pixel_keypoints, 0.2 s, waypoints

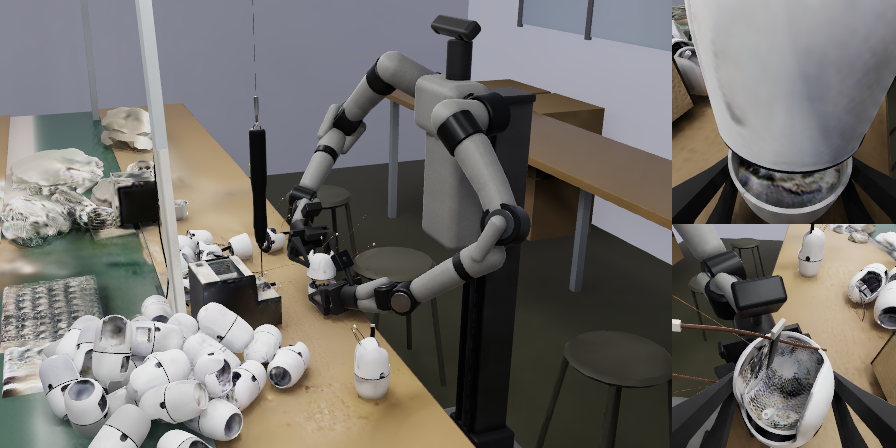R -37 89 1932, 39 61 -69, -91 13 -40, 67. L -32 168 1952, -68 -1 73, 71 -24 66, 68. Camera 857, 0 -94 -34

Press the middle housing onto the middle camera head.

R467511499500554498471561501 L521609500499596499475610501
